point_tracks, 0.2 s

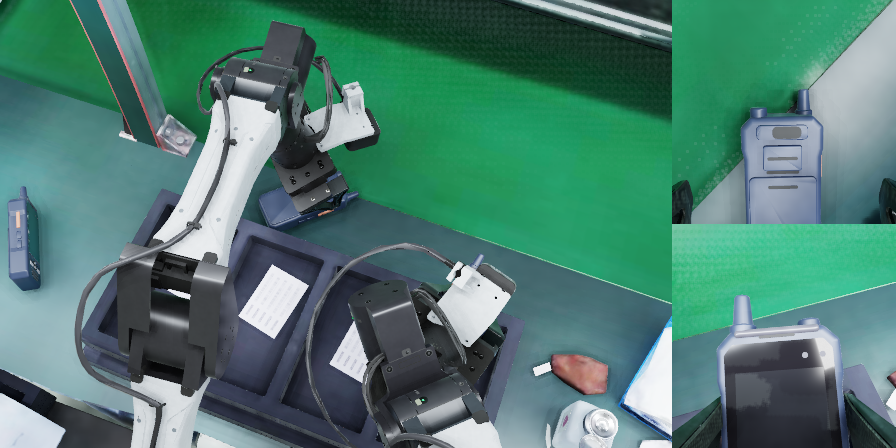R 147 94 850, 47 -35 81, 80 55 -22, 55. L -23 -66 989, 30 29 91, 40 83 -40, 91. Camera 949, 0 -41 -91
0: (427.2, 361.5, 0.753)
1: (438.9, 288.6, 0.859)
2: (495.5, 327.3, 0.842)
10: (285.1, 136.6, 0.880)
11: (335.4, 208.1, 0.967)
12: (302.3, 139.6, 1.011)

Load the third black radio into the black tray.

0: (426.4, 360.7, 0.758)
1: (449.3, 294.1, 0.861)
2: (489.5, 322.0, 0.847)
10: (285.1, 136.6, 0.880)
11: (335.5, 208.4, 0.967)
12: (302.2, 139.3, 1.011)
